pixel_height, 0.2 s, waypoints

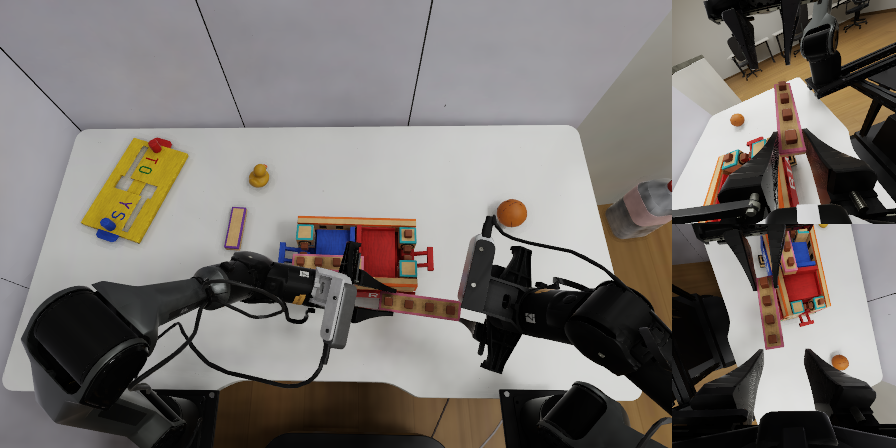R 178 628 145, -32 90 31, 32 -20 92, 55. L 55 687 163, 92 37 -9, -19 24 -95, 31. Camera 854, -3 92 40, 100 4 0

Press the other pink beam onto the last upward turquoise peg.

R473306225500495499498 L392295172499498499469
